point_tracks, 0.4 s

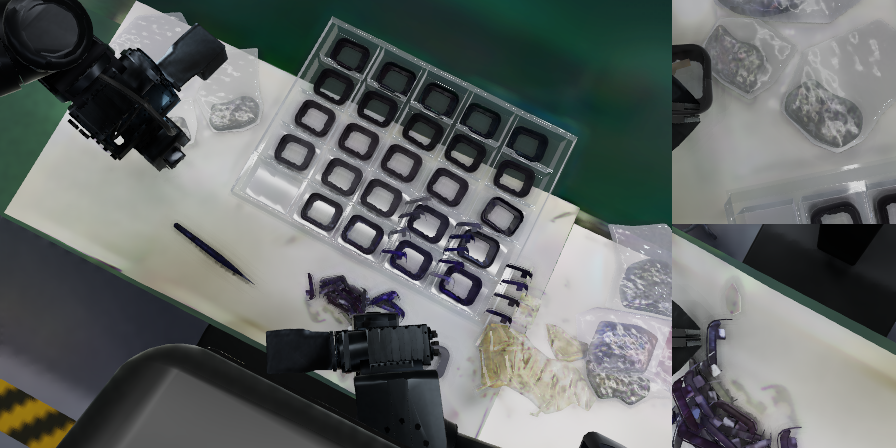R 48 167 831, 0 19 98, -3 -98 19, 1. L -226 -92 832, 0 20 98, 75 65 -13, 3. Camera 859, 0 -19 -98
0: (377.5, 347.5, 0.713)
1: (371.9, 354.8, 0.829)
2: (371.2, 338.9, 0.833)
10: (142.5, 124.9, 0.714)
11: (175.9, 161.8, 0.831)
12: (163.6, 150.7, 0.834)

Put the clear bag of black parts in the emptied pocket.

0: (377.8, 348.0, 0.713)
1: (371.9, 354.9, 0.829)
2: (371.1, 338.9, 0.833)
10: (184.0, 135.6, 0.710)
11: (210.8, 170.0, 0.826)
12: (199.8, 160.8, 0.828)
